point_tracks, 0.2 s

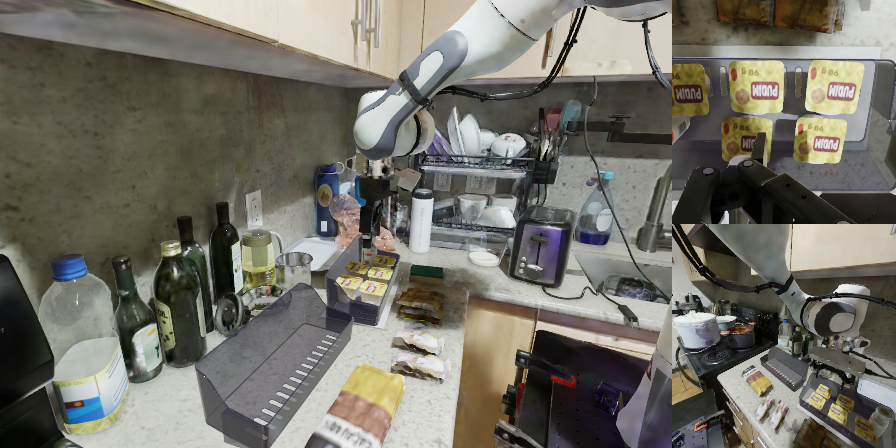R 88 44 874, 0 95 31, -32 29 -90, 88. Camera 487, 1 -95 -31
0: (373.3, 194.3, 0.836)
1: (376.1, 234.7, 0.922)
2: (366.2, 249.5, 0.825)

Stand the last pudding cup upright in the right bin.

done
